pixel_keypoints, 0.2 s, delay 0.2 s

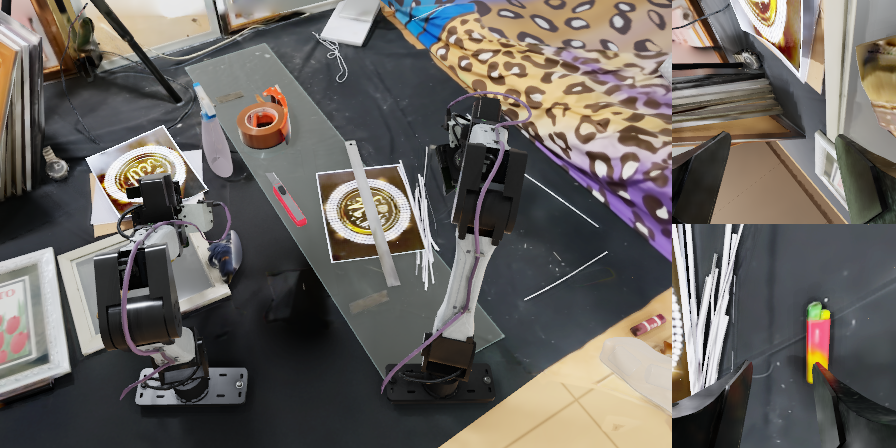R 277 -85 1306, -12 18 98, 97 -17 16, 49. L -411 -17 1174, -40 -19 90, 9 97 24, 87. Camera 1040, 0 -61 -79

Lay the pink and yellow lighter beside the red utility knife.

R657437517620457515650449517 L308505500307527501298449500
